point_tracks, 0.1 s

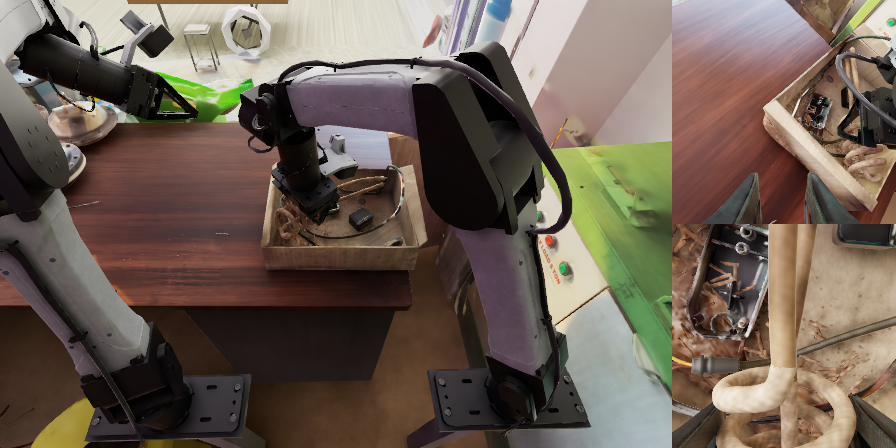R -50 -29 620, 4 52 85, 66 63 -42, 59. L -245 -185 540, 70 15 70, 63 33 -70, 24. Camera 550, 1 -62 -78
0: (301.0, 165.3, 0.518)
1: (296.3, 196.3, 0.636)
2: (322.7, 221.8, 0.603)
10: (97.5, 76.6, 0.456)
11: (190.3, 112.0, 0.525)
12: (181.7, 109.4, 0.556)

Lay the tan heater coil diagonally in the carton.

0: (300.0, 179.5, 0.541)
1: (307.3, 212.7, 0.651)
2: (319.5, 224.4, 0.634)
10: (97.5, 76.5, 0.456)
11: (190.3, 111.9, 0.525)
12: (181.7, 109.3, 0.556)
